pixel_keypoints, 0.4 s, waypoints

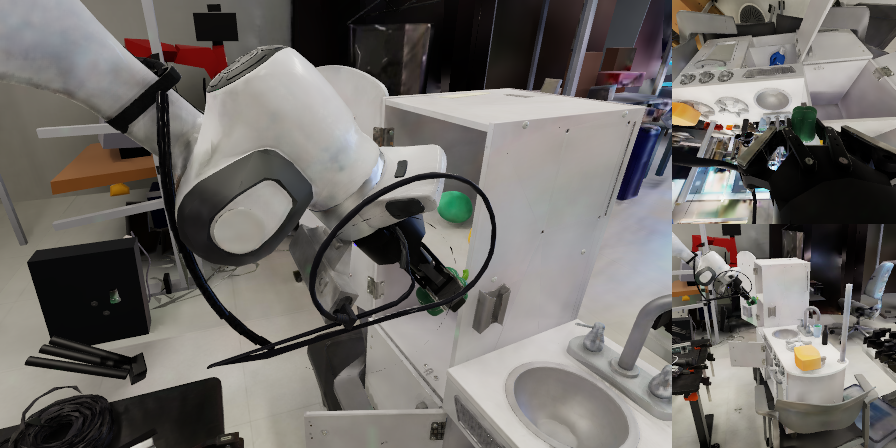R 133 83 484, 60 60 54, -35 -41 84, 44. Camera 733, 0 -90 -43

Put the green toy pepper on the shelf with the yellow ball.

R521449619581516657571506581
